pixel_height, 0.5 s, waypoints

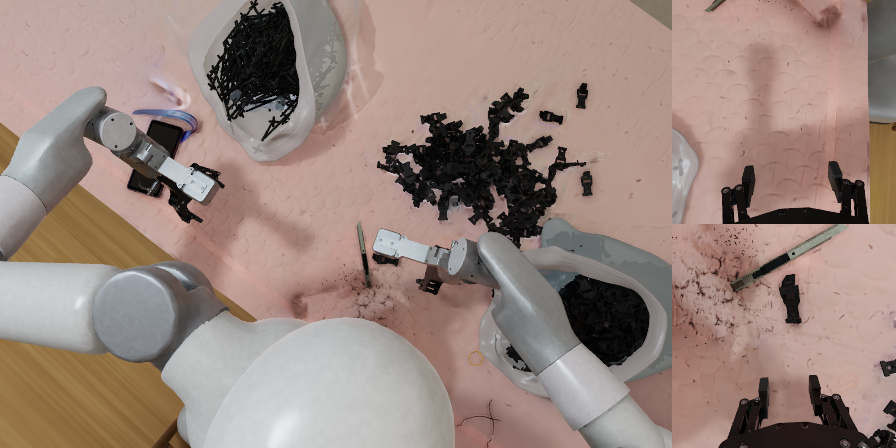R 174 1115 116, -18 98 7, 29 -1 96, 37. L -245 1063 245, 43 86 -25, -50 -1 -87, 70. Camera 1194, 0 98 18, 100 0 0

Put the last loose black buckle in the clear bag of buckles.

R392258059499496501501 L206200130500500500501
